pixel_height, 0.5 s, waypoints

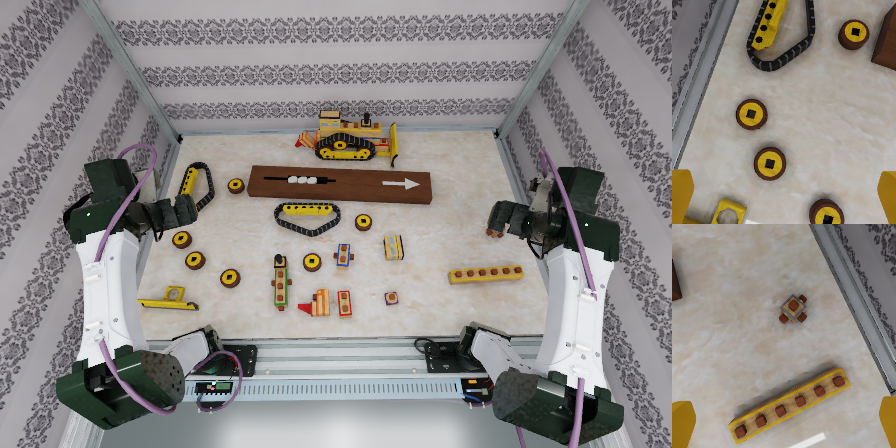R 397 613 343, 21 83 52, 94 -2 -35, 93. L -392 615 373, -15 83 54, 96 -1 28, 93. Camera 848, -1 87 49, 100 1 0

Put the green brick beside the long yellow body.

R529239252492503506500 L156229251491493498500
